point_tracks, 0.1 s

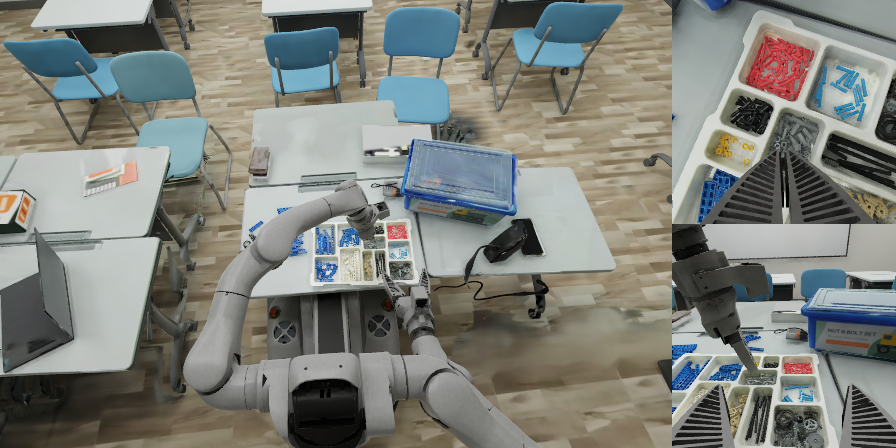R 219 158 1205, -6 -59 80, 100 -6 4, 119. L 131 53 1393, 25 37 89, 39 81 -44, 3. Camera 1271, -3 -53 -85
0: (412.4, 301.2, 1.109)
1: (382.5, 274.4, 1.202)
2: (425.1, 271.6, 1.207)
10: (365.5, 226.4, 1.286)
11: (372.6, 240.8, 1.388)
12: (369.9, 235.6, 1.398)

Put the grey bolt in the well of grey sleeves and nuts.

10: (367.1, 228.4, 1.292)
11: (374.5, 242.3, 1.394)
12: (371.9, 237.5, 1.403)
